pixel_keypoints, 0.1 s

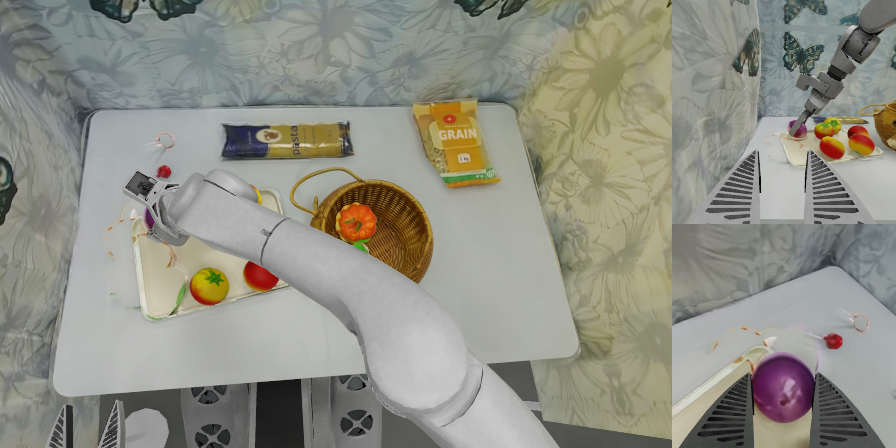R -339 -16 827, -51 1 86, 45 -85 28, 79. L -357 278 608, -10 -86 51, 99 -5 11, 61. Camera 829, 9 -36 -93

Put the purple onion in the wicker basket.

R343486503321515506344464500 L239895500284779499231786500
